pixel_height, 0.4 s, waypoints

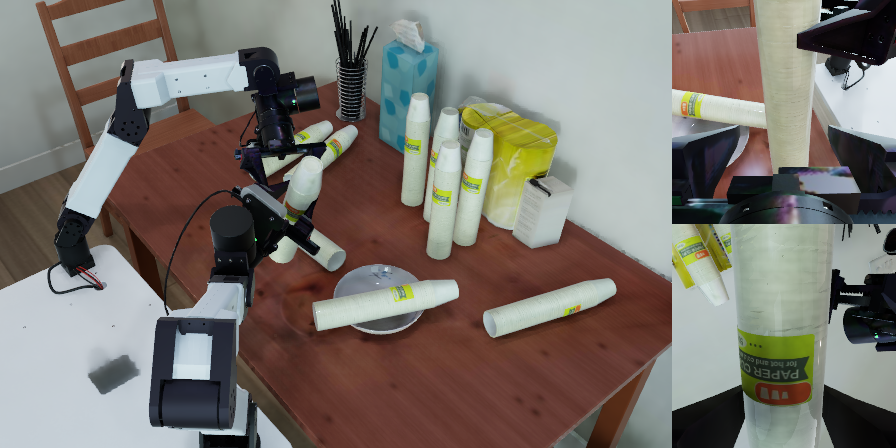R -56 686 907, 56 -11 82, -79 -36 49, 47. L -82 731 974, 21 58 -79, -94 -11 -33, 79. Camera 988, 0 64 77, 100 0 0

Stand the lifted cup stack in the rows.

R307189301498504500481 L282170266513499484501
